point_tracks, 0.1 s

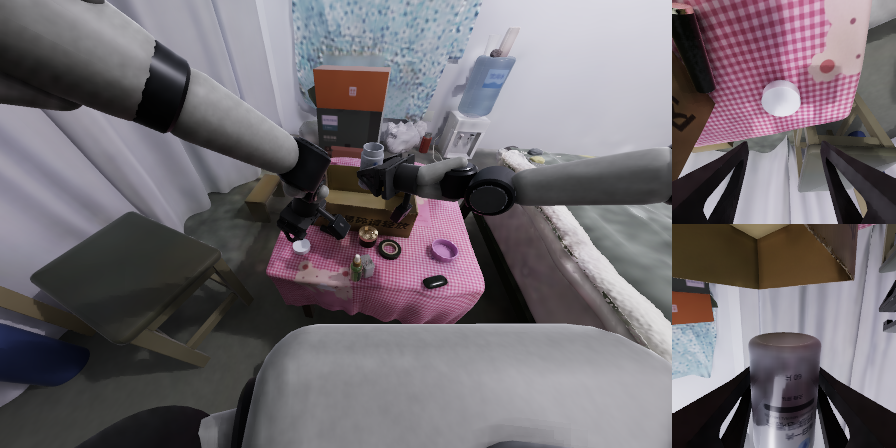R 77 -128 481, -66 -33 68, -73 49 -47, 50. L -96 13 512, -30 56 77, -40 66 -63, 66. Base. Camera 461, -1 -70 -72
0: (414.3, 180.0, 0.400)
1: (377.4, 165.7, 0.498)
2: (358.4, 176.4, 0.465)
10: (307.3, 198.3, 0.419)
11: (289.2, 241.3, 0.485)
12: (306.9, 218.4, 0.539)
base: (0.000, 0.000, 0.000)

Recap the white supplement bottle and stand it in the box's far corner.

0: (414.3, 180.0, 0.400)
1: (372.1, 168.7, 0.488)
2: (364.2, 173.2, 0.474)
10: (309.4, 202.7, 0.426)
11: (290.4, 243.9, 0.492)
12: (308.3, 221.0, 0.546)
